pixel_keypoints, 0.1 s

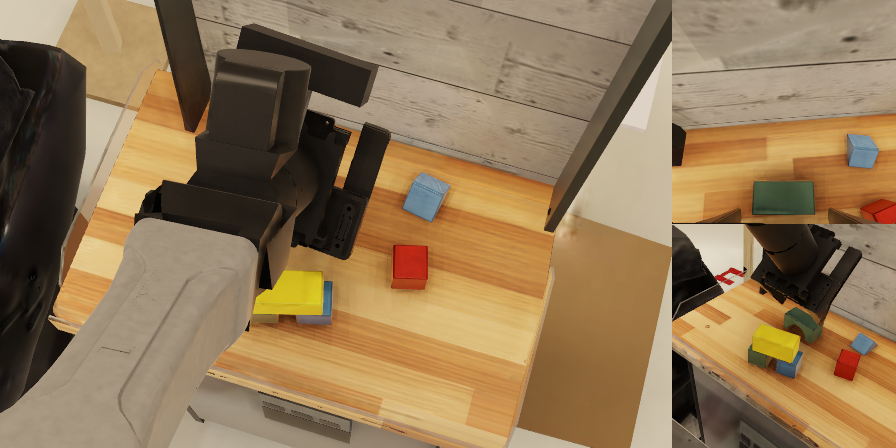R -31 -19 755, 24 -28 93, 93 34 -14, 74. Camera 753, 0 -36 -93

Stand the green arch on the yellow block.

R422530531418441526515495528
